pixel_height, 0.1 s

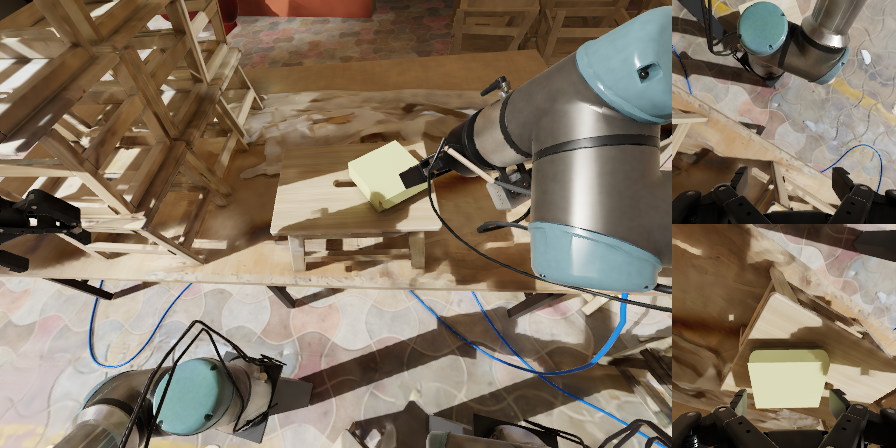R 123 372 341, -27 82 50, -88 0 -48, 87. L -471 331 184, -2 100 4, -89 0 -46, 88. Camera 750, -9 84 53, 99 10 0

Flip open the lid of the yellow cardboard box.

R424168379500499500501 L058252419500500500500
